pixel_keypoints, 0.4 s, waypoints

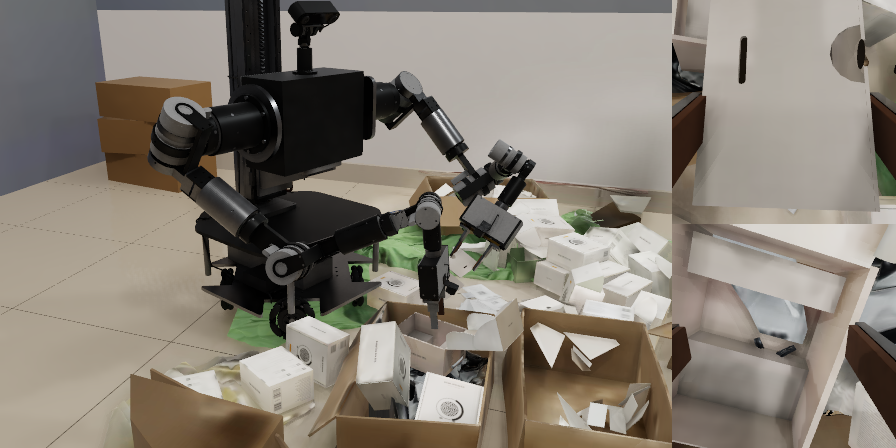R 252 229 1507, 11 95 30, -35 32 -88, 66. L 342 94 1620, -57 82 -2, -75 -51 42, 63. Base. Camera 947, 0 -94 -34

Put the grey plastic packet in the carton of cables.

R595634531600684532594712529 L653498500616541499640564501 B500500500
